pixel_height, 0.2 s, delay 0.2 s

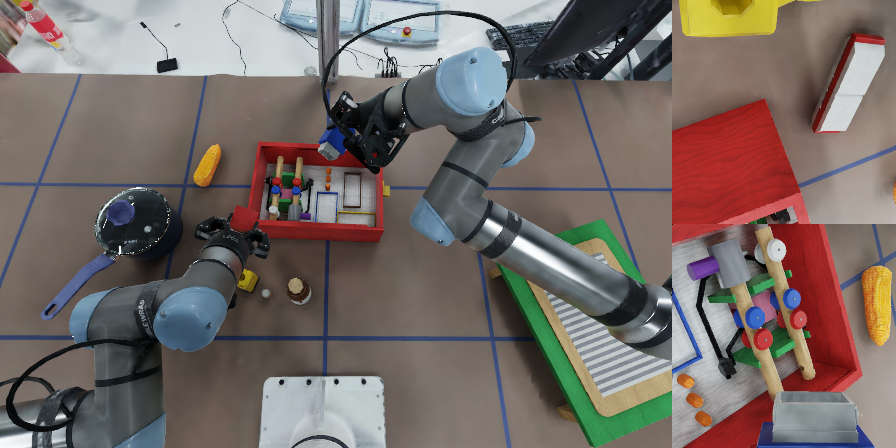R 18 534 403, -51 79 34, -72 -61 33, 50. L -191 633 244, -4 70 71, -93 -28 23, 50. Camera 788, 1 93 36, 100 -1 0

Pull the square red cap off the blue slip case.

R342134254500500500460 L193260087484476474460
